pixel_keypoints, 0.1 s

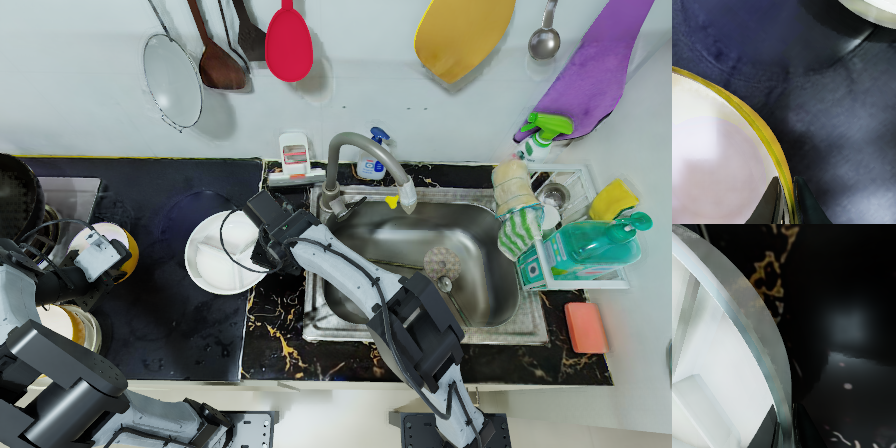R -142 83 812, -36 30 88, 90 37 24, 7. L -441 100 750, 26 -3 97, 70 69 -17, 7. Camera 1003, 1 -43 -90

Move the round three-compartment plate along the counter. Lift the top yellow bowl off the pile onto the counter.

R451544525426557519452572526 L244601550301592540295582540
